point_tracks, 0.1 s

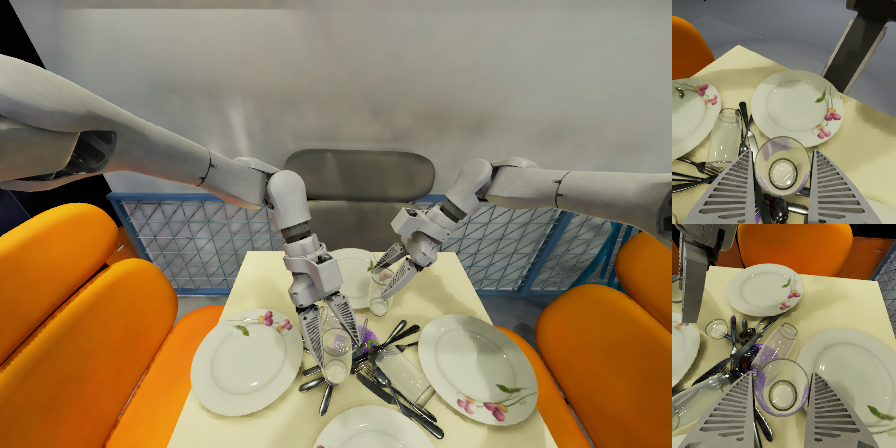R 117 150 705, -56 72 41, -15 -57 81, 75. L 4 254 548, 32 95 8, -83 32 -46, 75. Base. Camera 692, 0 -81 -58
0: (412.3, 250.4, 0.656)
1: (386.3, 296.0, 0.667)
2: (376.1, 269.0, 0.743)
10: (318.8, 294.8, 0.538)
11: (317.7, 362.5, 0.526)
12: (356.6, 337.6, 0.570)
base: (0.000, 0.000, 0.000)

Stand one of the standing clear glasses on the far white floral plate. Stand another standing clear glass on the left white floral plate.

0: (404.6, 241.9, 0.677)
1: (375.2, 281.7, 0.701)
2: (372.4, 258.2, 0.772)
10: (290.1, 288.3, 0.539)
11: (296.4, 354.5, 0.529)
12: (330.1, 327.3, 0.579)
